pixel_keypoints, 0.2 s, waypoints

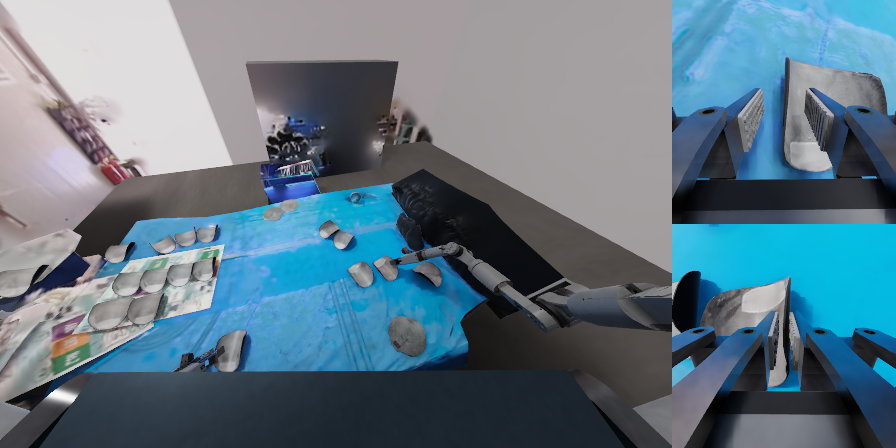R 301 198 977, -41 33 85, 87 -15 48, 9. L -449 478 699, 19 8 98, 94 -31 -16, 37. Base. Camera 869, 0 -73 -68

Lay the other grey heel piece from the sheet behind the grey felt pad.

R575551500553559493561555507 L349725500383691504378691496
